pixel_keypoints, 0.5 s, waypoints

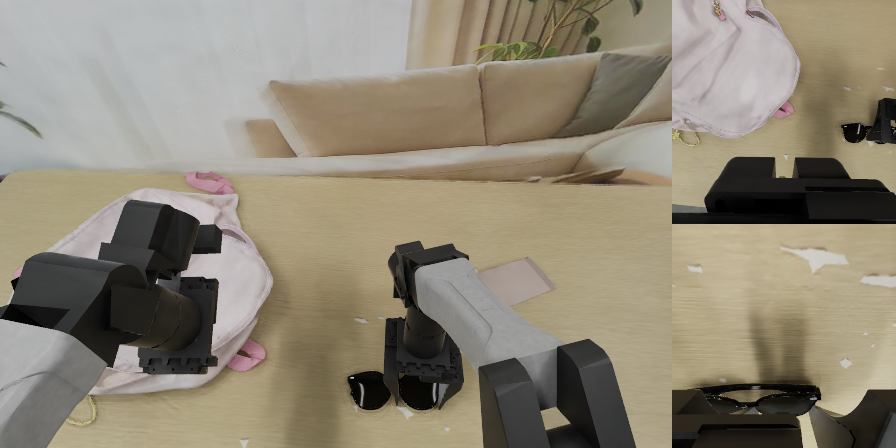R 125 269 670, 3 75 66, 99 5 -11, 59. L -162 175 532, 6 33 94, 100 -3 -6, 0. Camera 700, -6 -67 -74

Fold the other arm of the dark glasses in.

R586694508548757506609763507 L323712500375715500359715500
